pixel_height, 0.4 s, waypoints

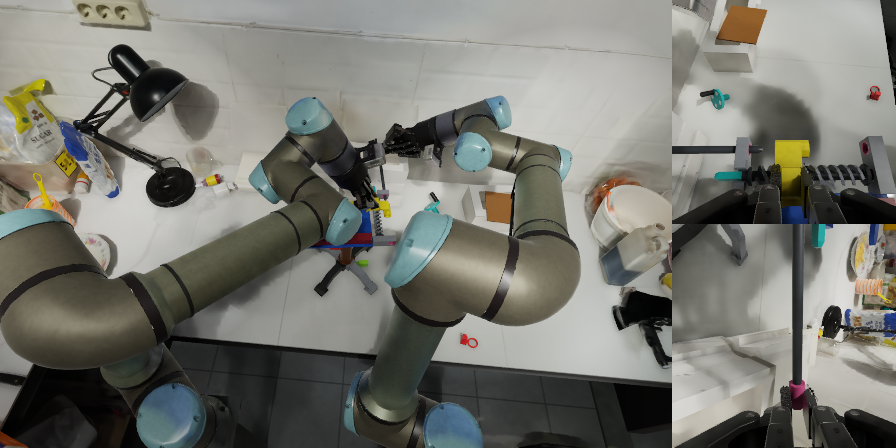R 138 768 761, -76 61 23, -63 -77 -6, 12. L 101 749 569, 48 88 5, 4 3 -100, 17. Camera 1053, 1 83 56, 100 -2 0

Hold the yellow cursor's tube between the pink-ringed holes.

R383151285500500500488 L373202304500500499483
